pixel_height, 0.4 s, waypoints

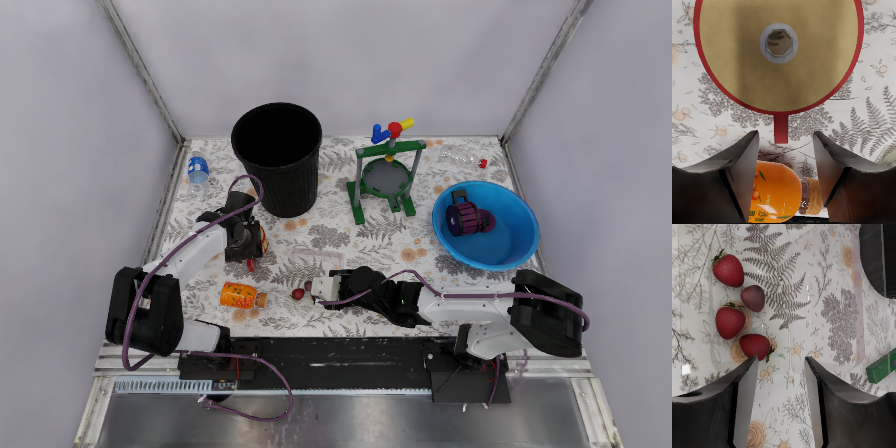R -10 859 341, -73 52 43, 14 -51 85, 40. L -246 893 430, -5 94 33, 99 0 13, 45. Camera 961, -1 86 51, 100 1 0

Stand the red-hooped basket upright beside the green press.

R342283110500501496499 L249261051499500500501
